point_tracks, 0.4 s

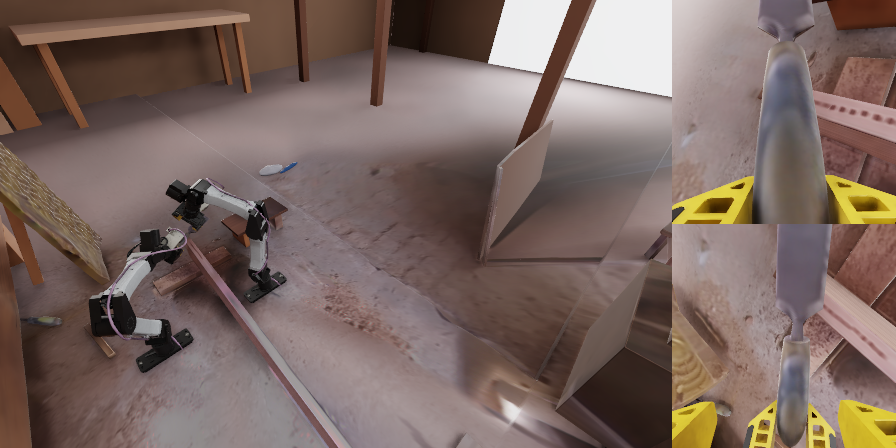R -633 -5 1350, -50 47 73, 81 56 19, 63. L -693 102 1360, -4 -11 99, 85 53 9, 32. Camera 1176, 0 -78 -63
0: (191.9, 208.5, 1.262)
1: (178.5, 217.2, 1.342)
2: (196.1, 228.1, 1.358)
10: (159.9, 253.3, 1.241)
11: (179.7, 250.8, 1.362)
12: (169.0, 244.5, 1.358)

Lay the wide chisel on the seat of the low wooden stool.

0: (191.9, 208.9, 1.261)
1: (178.0, 217.5, 1.340)
2: (195.8, 228.6, 1.357)
10: (158.8, 249.6, 1.229)
11: (175.6, 242.4, 1.348)
12: (171.3, 240.0, 1.345)
